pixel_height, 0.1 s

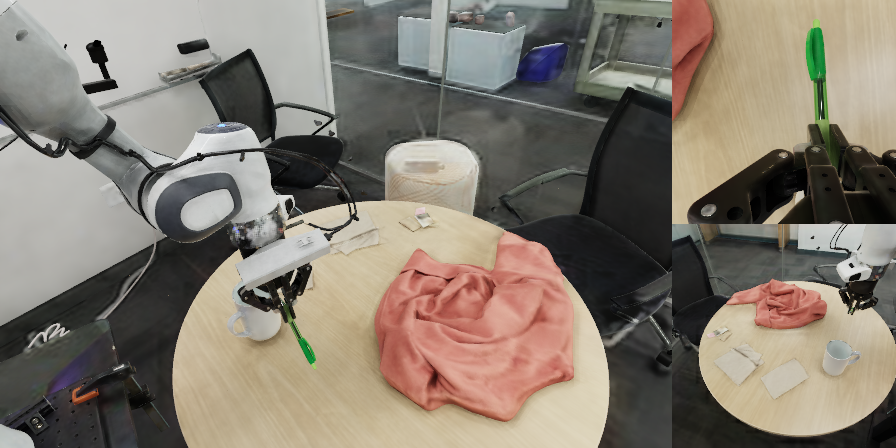R -135 561 493, 12 99 -11, -88 5 -48, 10. Camera 745, -5 60 80, 100 9 0

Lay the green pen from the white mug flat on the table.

R305330147491494493490
